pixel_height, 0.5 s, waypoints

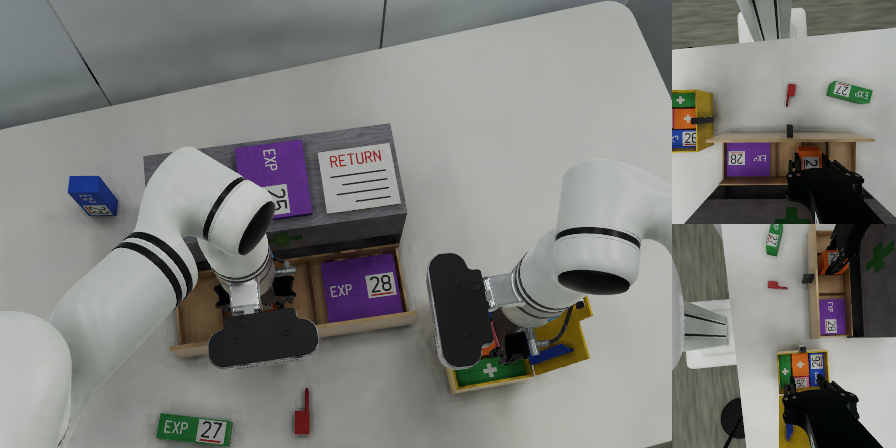R 178 813 165, -2 100 0, -16 0 99, 46. L -90 851 202, 0 100 0, -99 0 -15, 40. Camera 900, 0 94 33, 100 0 0

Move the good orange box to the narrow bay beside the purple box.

R495329087500500500499 L280301050500500500495
